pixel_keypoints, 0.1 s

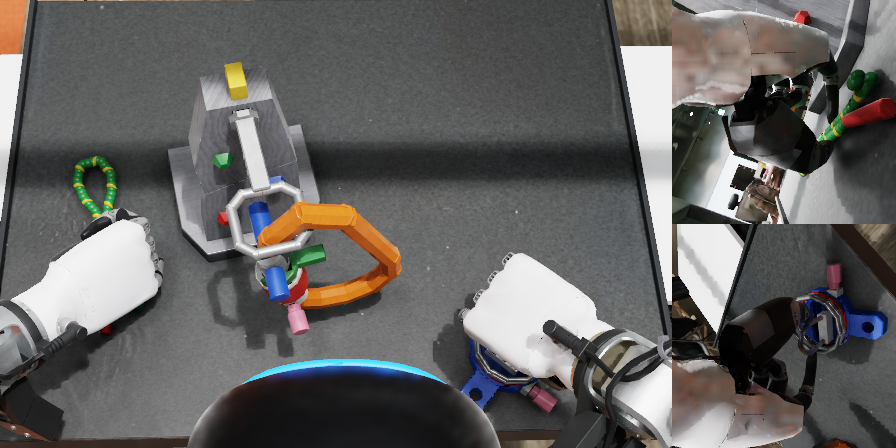R 153 109 838, 10 30 95, -77 -59 26, 35, tips 5 75 184, -5 127 180, -14 82 116, -32 84 115, -51 89 116. L -217 30 920, -18 -26 95, -97 23 -12, 18, tips -3 -81 182, -12 -117 177, -21 -81 116, -38 -83 114, -56 -87 113. Camera 861, 3 -42 -91

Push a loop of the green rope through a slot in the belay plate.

R685631479686691486659659478t500499500i500500500m500500500 L266602469260545474289536473t500500500i500500500
